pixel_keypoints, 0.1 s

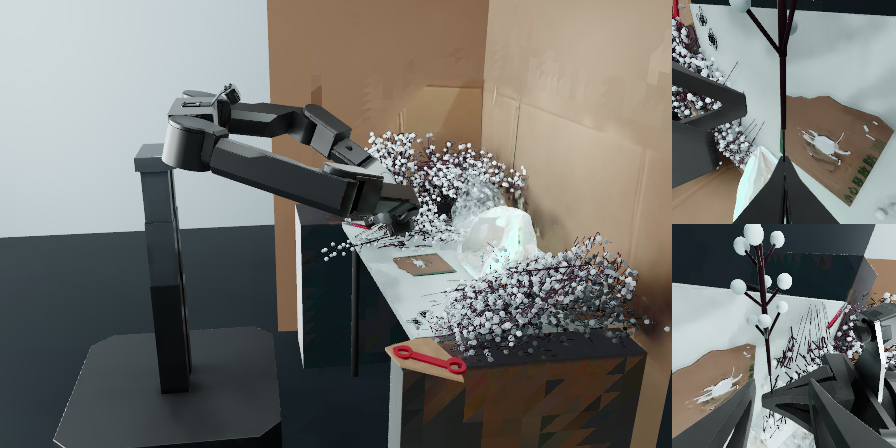R 156 12 1887, -20 43 88, -32 -88 35, 41. L 196 27 1930, 31 88 -35, -22 42 88, 0. Camera 787, 0 -94 -34

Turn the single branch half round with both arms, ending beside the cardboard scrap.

R565481501556520501550496500 L552461500
